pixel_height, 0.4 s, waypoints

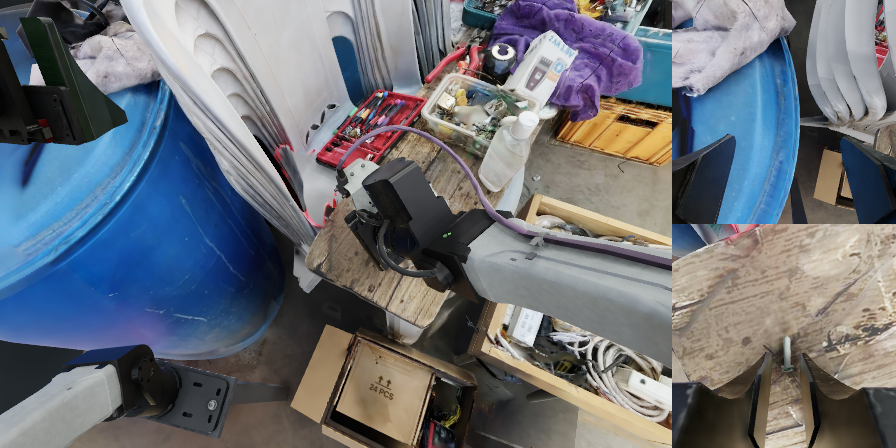R 12 537 229, -42 76 50, 76 0 65, 23. L -313 254 282, 16 57 80, 98 0 -19, 87. Camera 558, -9 89 44, 99 10 0

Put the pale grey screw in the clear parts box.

R373240019500501500499 L079109305500500500500
